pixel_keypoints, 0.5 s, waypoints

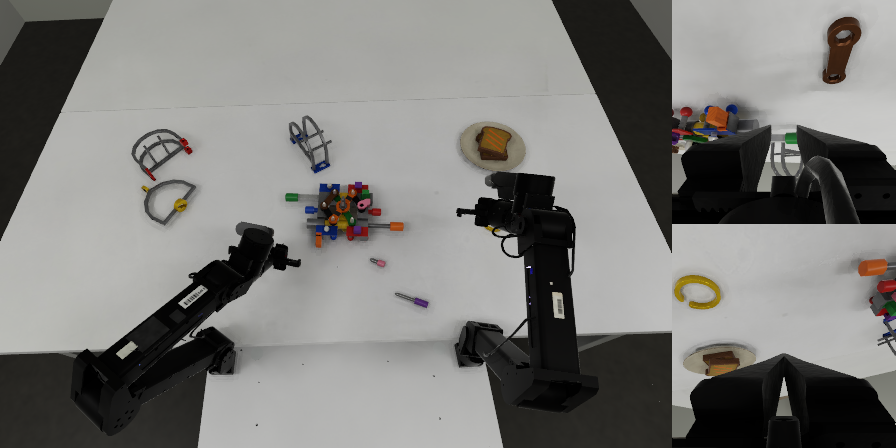R 320 -33 867, -16 -18 97, -98 -7 -18, 0. L -146 55 943, 24 -26 94, -96 -20 19, 25. Camera 908, -2 -49 -87

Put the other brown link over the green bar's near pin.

L403594492412568495427569501
